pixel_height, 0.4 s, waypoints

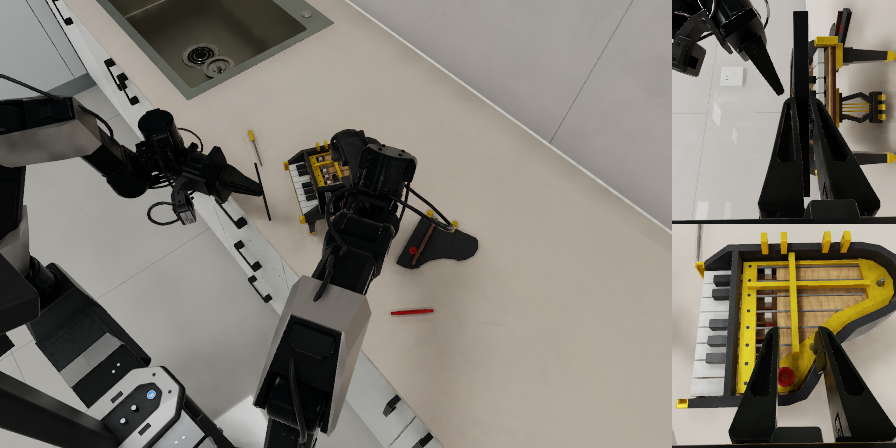R 8 627 475, -23 51 83, 96 0 27, 21. L -144 648 466, 92 -1 -39, 1 100 0, 9. Camera 750, -1 85 52, 100 1 0

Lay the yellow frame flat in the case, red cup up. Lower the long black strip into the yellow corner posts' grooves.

R315176132492498499510 L276185098501500501491
